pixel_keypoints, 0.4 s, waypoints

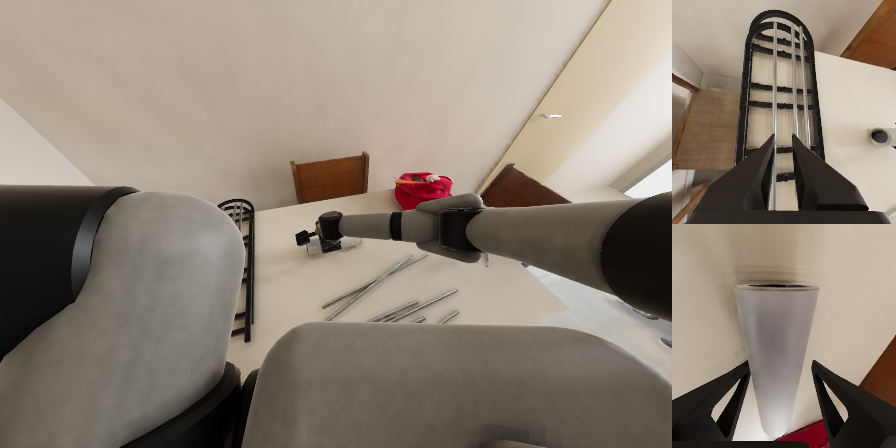R -29 67 719, -3 43 90, -27 -87 41, 73. L -423 78 565, 2 5 100, 93 -37 0, 20. Base. Camera 599, 2 -69 -72

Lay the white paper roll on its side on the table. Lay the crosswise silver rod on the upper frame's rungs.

R489499449493538457485500461 L322545500368535500353543500
